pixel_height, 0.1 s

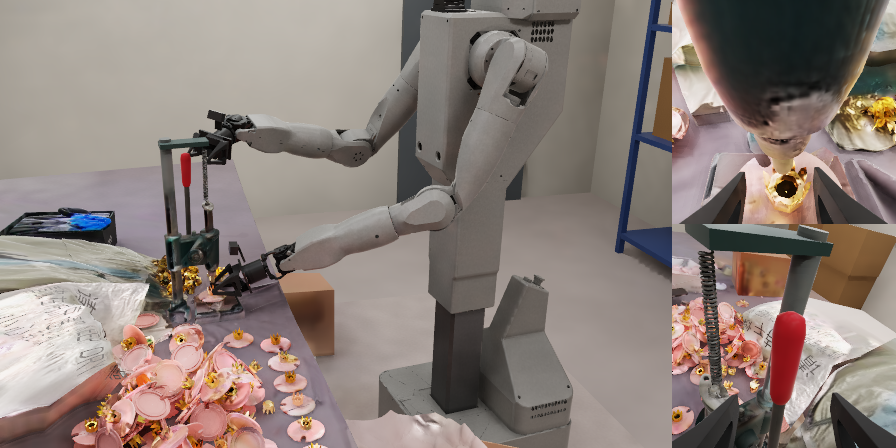R -371 488 1867, -35 17 -92, -93 -20 32, 56. L -332 832 1768, -92 31 -23, -24 0 97, 40. Base. Camera 906, 0 34 94, 100 0 0

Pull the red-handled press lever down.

R198159414500500500499 L218283086500503501502 B500500499
